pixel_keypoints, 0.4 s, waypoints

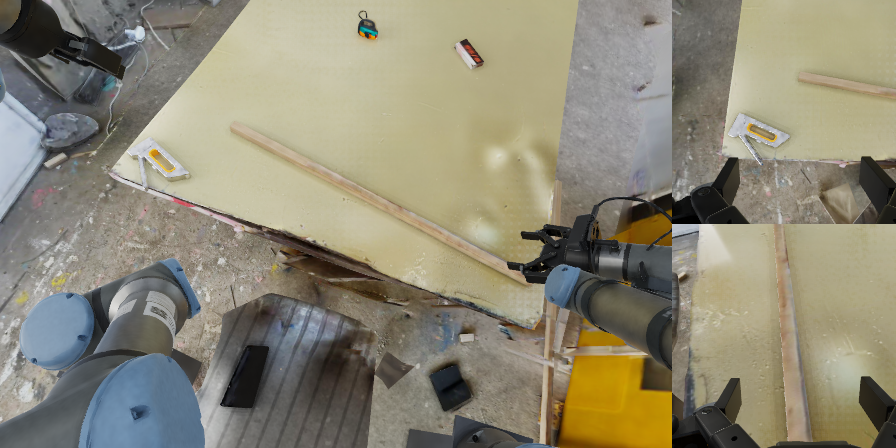R 411 60 909, -69 -7 72, 54 -72 45, 88. L -381 -251 627, 8 0 100, 95 30 -8, 88. Camera 1025, 8 -43 -90

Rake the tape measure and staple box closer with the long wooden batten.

R730546523666566517678513517
